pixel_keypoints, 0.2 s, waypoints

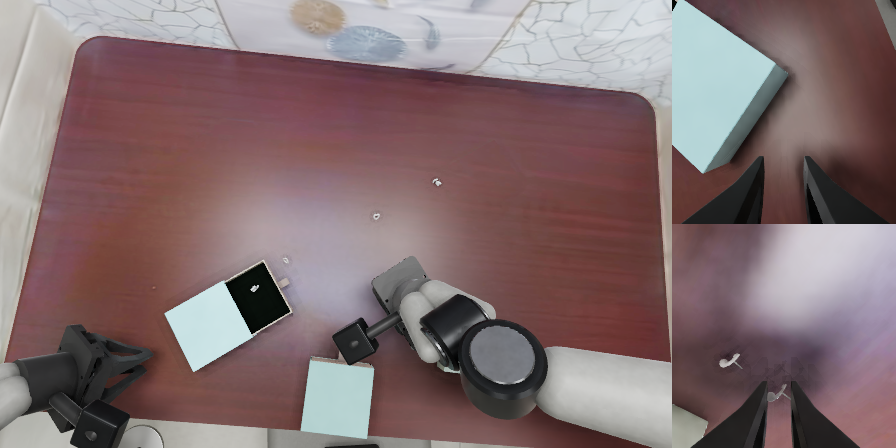R 93 113 551, -5 17 98, -53 -84 12, 13. L -264 186 500, 49 12 86, -40 91 10, 23. Camera 590, 4 -18 -98

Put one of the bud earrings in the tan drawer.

R577618442559623456552605454 L199737496299726498311681497
